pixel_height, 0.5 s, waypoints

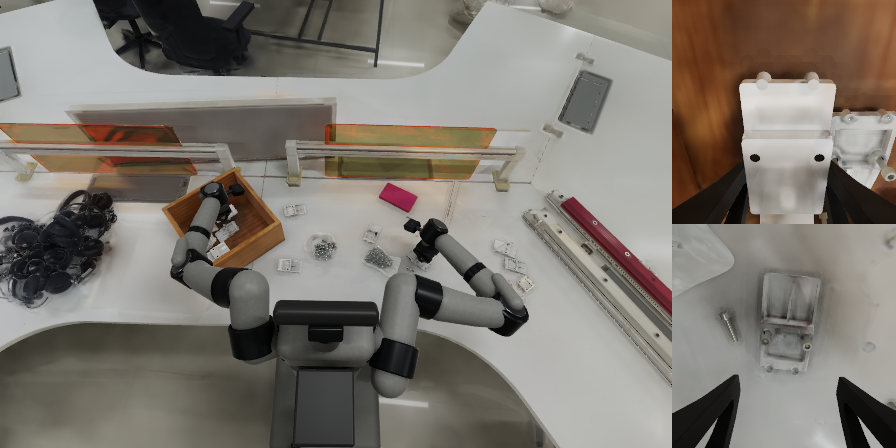R 339 1153 517, 0 100 -1, 71 0 71, 61. L -403 1175 676, -1 100 -1, 61 0 -79, 44. Camera 1229, 2 88 48, 100 -2 0

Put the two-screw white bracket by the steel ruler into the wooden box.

R424257046500507501501 L221216053500499500515
